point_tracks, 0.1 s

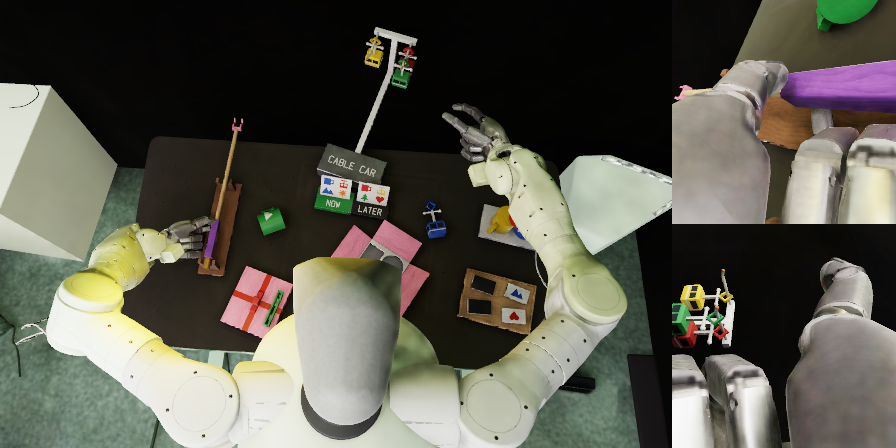R 268 -250 1191, -88 -43 21, -37 33 -87, 95, tips -45 -43 203, -47 -153 202, -15 -76 100, 4 -80 92, 22 -87 79. L -326 2 1335, 91 -33 24, -10 39 92, 32, tips -34 85 195, -34 125 195, -12 79 98, 5 80 91, 25 86 80. Camera 1310, -1 -34 -94
0: (496.9, 138.4, 1.166)
1: (453.2, 114.9, 1.241)
2: (444.6, 122.2, 1.142)
3: (-0.045, -0.043, 0.203)
4: (-0.047, -0.153, 0.202)
5: (-0.015, -0.076, 0.100)
6: (0.004, -0.080, 0.092)
7: (0.022, -0.087, 0.079)
10: (168.4, 240.2, 1.306)
11: (214.3, 228.4, 1.359)
12: (211.9, 221.0, 1.311)
13: (-0.034, 0.085, 0.195)
14: (-0.034, 0.125, 0.195)
15: (-0.012, 0.079, 0.098)
16: (0.005, 0.080, 0.091)
17: (0.025, 0.086, 0.080)

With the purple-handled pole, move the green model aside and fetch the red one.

0: (497.0, 138.5, 1.166)
1: (453.3, 114.9, 1.241)
2: (444.7, 122.2, 1.142)
10: (168.7, 240.5, 1.306)
11: (214.0, 226.7, 1.345)
12: (213.1, 223.7, 1.327)
13: (-0.031, 0.091, 0.192)
14: (-0.031, 0.116, 0.192)
